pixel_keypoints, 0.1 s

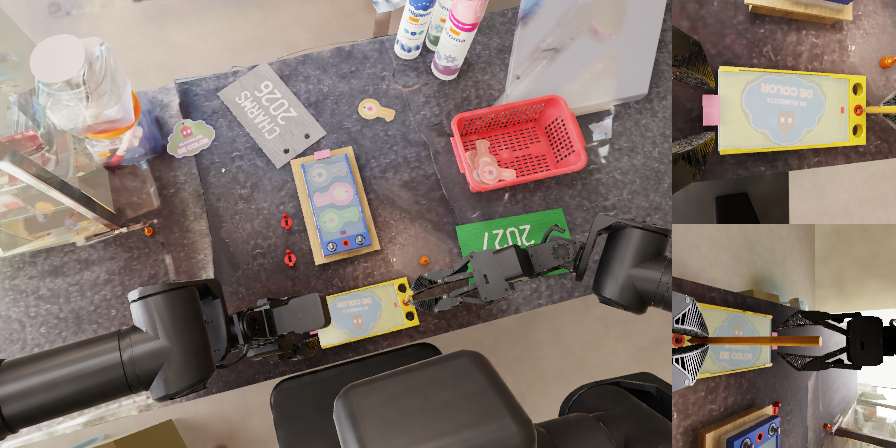R 134 129 874, -86 33 40, -24 -94 25, 6. L -48 181 893, 41 14 90, 23 94 -25, 42. Camera 931, 0 -26 -97

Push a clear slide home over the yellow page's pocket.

R643581500578619501576603499 L438657500477680499469624501
